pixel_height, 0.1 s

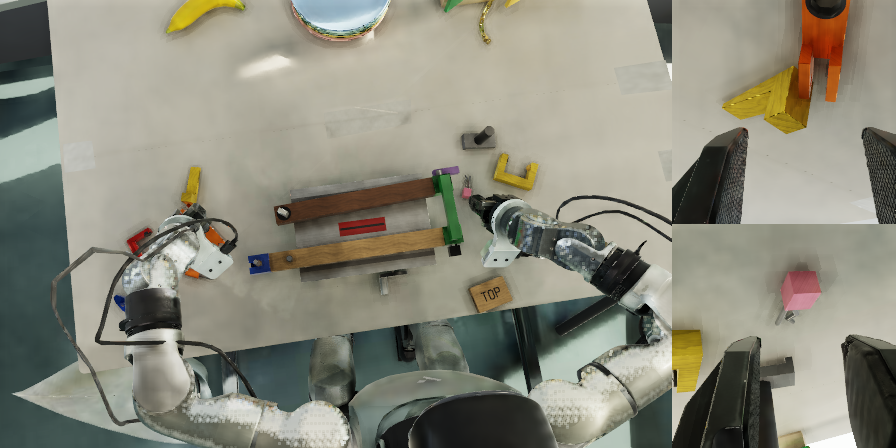R 256 780 168, -19 86 48, -98 -21 -1, 28. L -250 764 129, -19 87 45, -75 17 -64, 40. Camera 833, 0 99 16, 100 0 0

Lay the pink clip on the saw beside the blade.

R482199054500500500501 L187222058501501504501
